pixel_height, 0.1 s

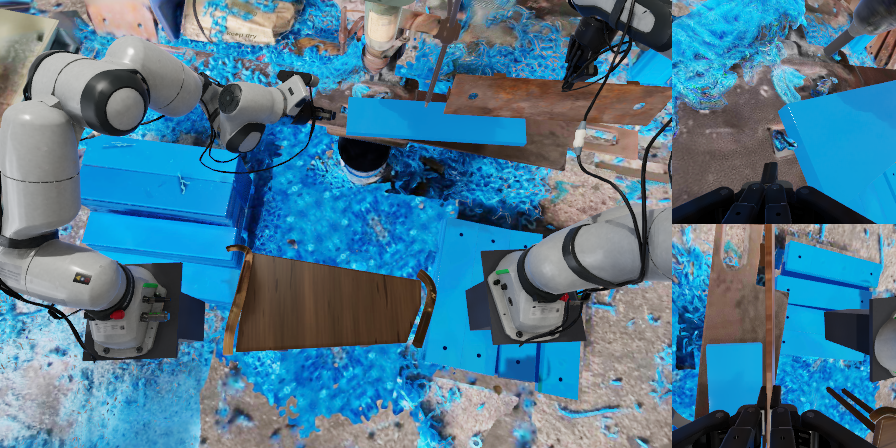R 521 905 595, -2 96 -28, -6 -28 -96, 6. L -14 1148 651, 65 71 29, 75 -50 -44, 0. Camera 1163, 0 96 28, 100 0 0

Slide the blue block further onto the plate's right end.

R568083258500500500494 L335116007501500498500
